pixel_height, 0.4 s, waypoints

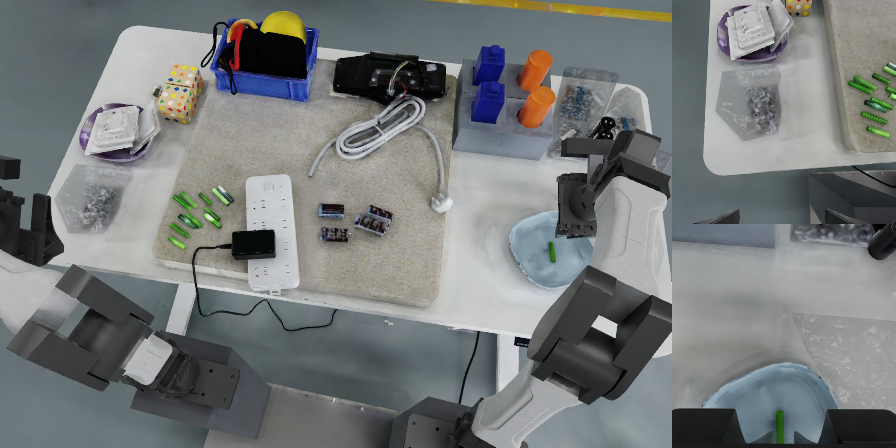R 406 814 357, 6 94 34, 100 -4 -9, 18. L -456 700 290, 14 83 55, 97 -1 -23, 73. Camera 873, 0 91 42, 100 0 0

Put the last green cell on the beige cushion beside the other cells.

R561241052501499500499 L035245173500500500500
